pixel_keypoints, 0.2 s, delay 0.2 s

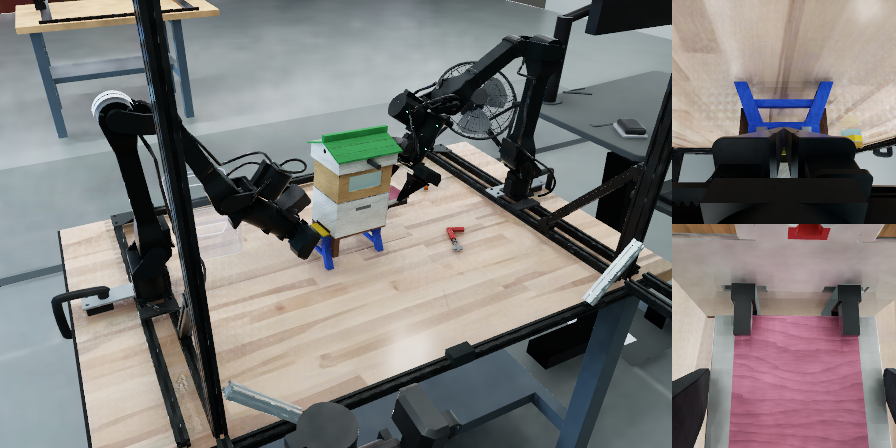R 129 -77 1298, -49 86 16, -53 -44 72, 69. L -55 30 1228, 65 33 69, -54 -44 72, 0. Camera 731, 0 -85 -52

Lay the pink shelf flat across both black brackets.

R581388502564464502544443496 L436493500472516502479524498
